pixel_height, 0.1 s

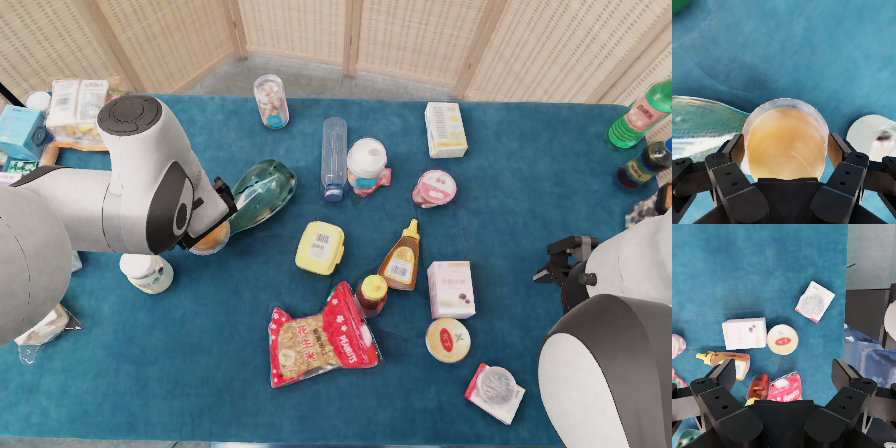R 258 517 91, -2 100 1, -6 1 -100, 85. L -222 737 285, -1 100 -3, -72 -2 -69, 73. Camera 829, 2 93 37, 100 -2 0

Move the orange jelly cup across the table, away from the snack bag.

L207277091503499499460
